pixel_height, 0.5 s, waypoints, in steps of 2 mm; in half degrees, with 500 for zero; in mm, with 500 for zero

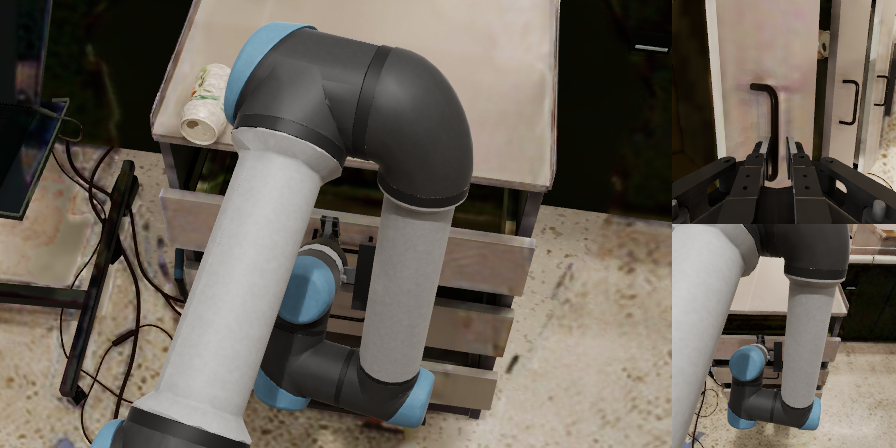R -7 1144 803, 12 70 70, -12 71 -69, 14. Camera 1764, 0 80 60, 100 0 0

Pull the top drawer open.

R317318311463500506499
